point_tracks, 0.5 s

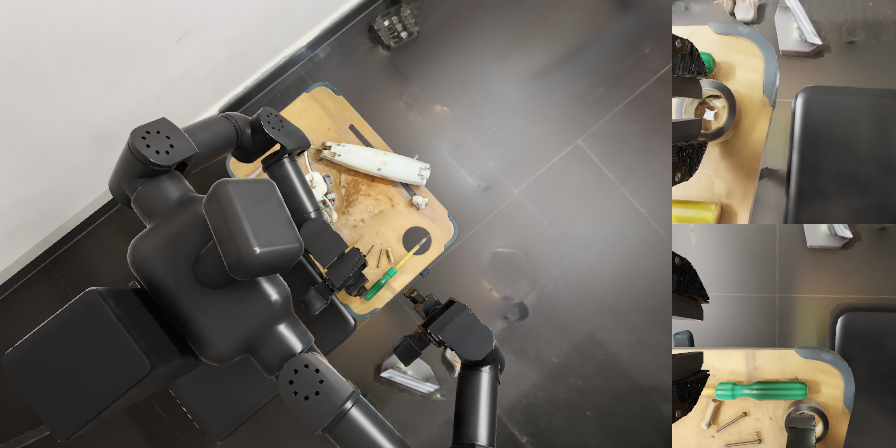R 202 196 1338, -14 -3 99, -65 -75 -12, 25. L 50 160 1412, 13 26 96, -66 -70 28, 15. Camera 1460, 0 -12 -99
0: (432.1, 312.3, 1.219)
1: (422.6, 309.4, 1.340)
2: (411.2, 296.1, 1.335)
10: (350.3, 277.0, 1.297)
11: (350.4, 279.8, 1.417)
12: (359.5, 289.6, 1.407)

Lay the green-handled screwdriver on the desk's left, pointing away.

0: (431.9, 312.2, 1.219)
1: (422.6, 309.5, 1.340)
2: (411.0, 296.1, 1.335)
10: (361.5, 272.5, 1.282)
11: (360.4, 275.3, 1.404)
12: (374.8, 289.9, 1.386)
